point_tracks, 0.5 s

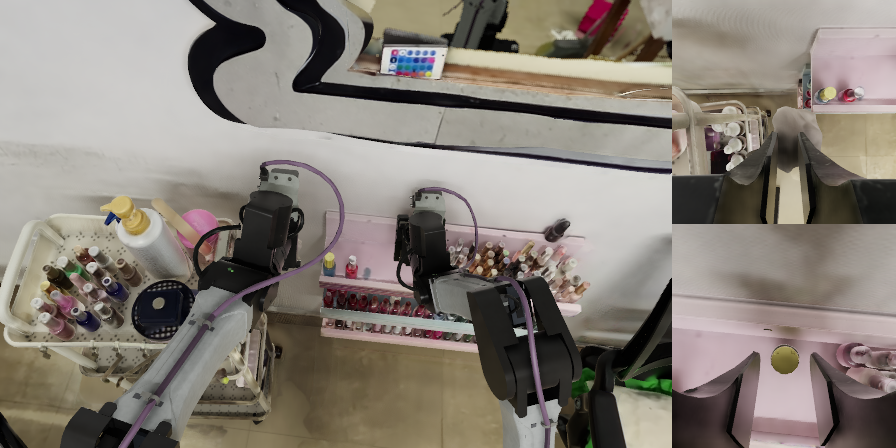R 165 34 1035, 1 -45 89, 100 3 0, 41. L -92 27 832, 8 -37 93, 99 10 -5, 16. Camera 988, 2 -50 -87
0: (421.4, 269.9, 0.927)
1: (398.7, 239.7, 1.035)
2: (427.4, 240.4, 1.035)
10: (267.8, 271.5, 0.721)
11: (293.1, 240.8, 0.831)
12: (272.3, 238.5, 0.833)

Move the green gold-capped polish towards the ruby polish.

0: (420.2, 268.4, 0.938)
1: (397.8, 238.8, 1.046)
2: (426.4, 239.4, 1.046)
10: (268.0, 271.5, 0.721)
11: (288.6, 240.2, 0.831)
12: (277.1, 239.0, 0.832)
